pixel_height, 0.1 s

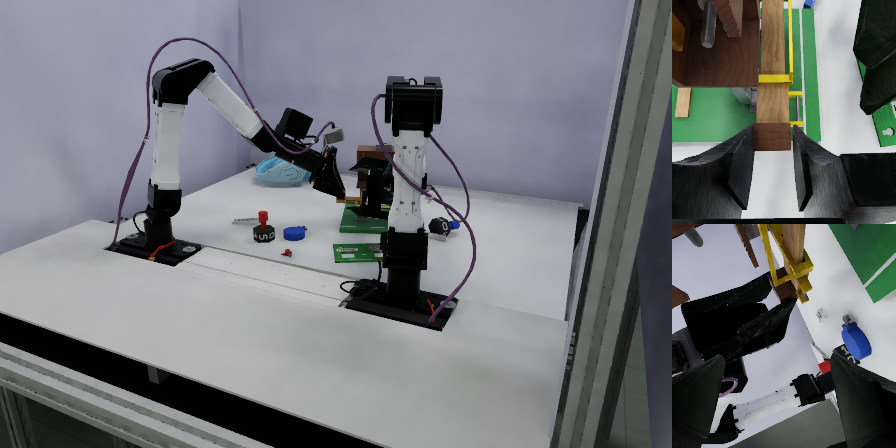R 46 390 1262, -46 34 82, -9 91 -42, 90. L 16 415 1333, 91 41 -9, -9 -1 -100, 30. Camera 513, 0 36 93, 100 0 0

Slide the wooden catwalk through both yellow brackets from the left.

R355189123500500500501 L343190099500501500492
